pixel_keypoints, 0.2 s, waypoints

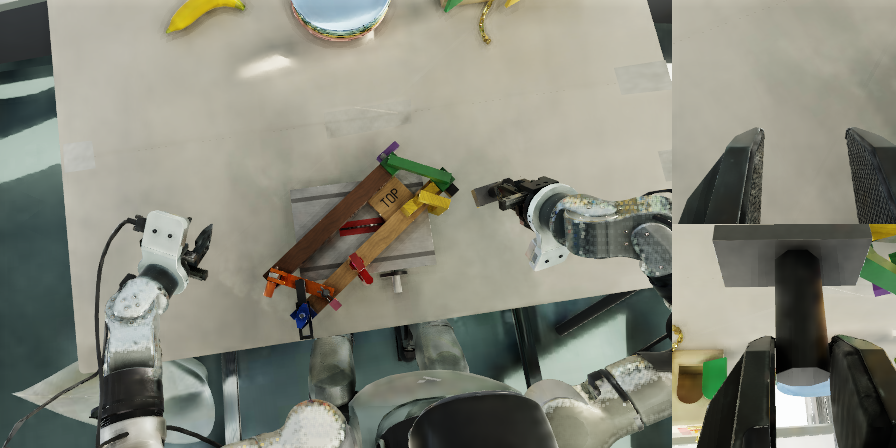R 244 -53 645, -22 -33 92, -95 29 -12, 18. L -202 4 671, 23 -62 75, 95 29 -5, 28. Camera 833, 0 -16 -99

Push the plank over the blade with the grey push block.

R735488558686448547674453551 L322590500381511500348496500
